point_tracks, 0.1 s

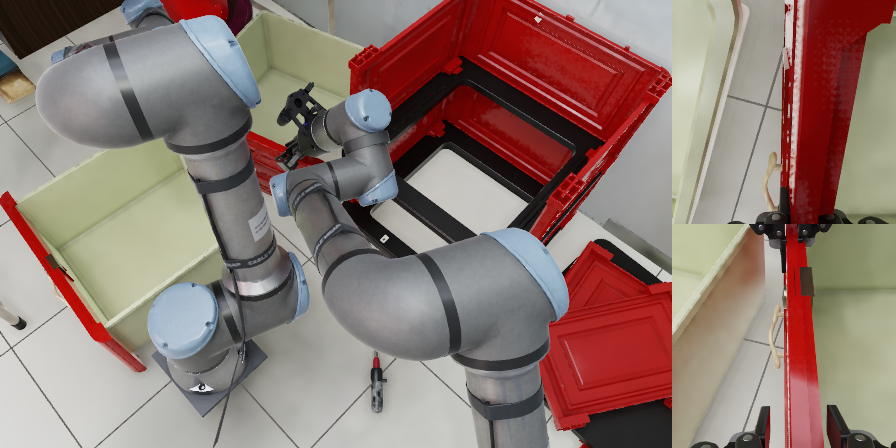R -111 -155 1154, -56 13 82, 49 -75 45, 41. L -275 -222 1217, 31 61 73, 45 -77 45, 14. Camera 1119, 0 -51 -86
0: (313.9, 139.1, 1.055)
1: (278.0, 163.2, 1.140)
2: (292.8, 143.9, 1.168)
10: (190.9, 86.5, 1.130)
11: (221.5, 123.0, 1.225)
12: (213.3, 133.2, 1.209)

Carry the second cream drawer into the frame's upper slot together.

0: (314.8, 141.3, 1.061)
1: (278.9, 165.1, 1.146)
2: (293.6, 145.8, 1.174)
10: (190.9, 86.6, 1.130)
11: (219.8, 125.1, 1.222)
12: (215.0, 131.1, 1.213)
